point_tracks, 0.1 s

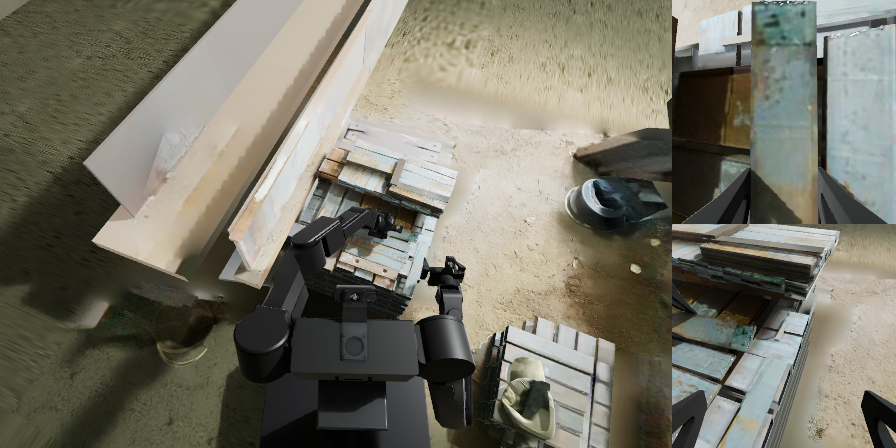R 370 133 1288, 3 -63 78, 100 4 -1, 99. L 212 23 1443, 56 24 79, -29 95 -8, 42. Camera 1288, 1 -50 -86
0: (446.2, 286.8, 1.195)
1: (422.6, 260.6, 1.289)
2: (455.8, 261.8, 1.288)
10: (374.5, 222.5, 1.348)
11: (386.6, 237.0, 1.441)
12: (390.8, 222.4, 1.446)

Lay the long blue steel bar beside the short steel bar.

0: (446.2, 286.8, 1.195)
1: (422.5, 260.5, 1.289)
2: (455.7, 261.7, 1.288)
10: (373.3, 223.3, 1.352)
11: (385.7, 236.4, 1.445)
12: (388.8, 225.3, 1.450)
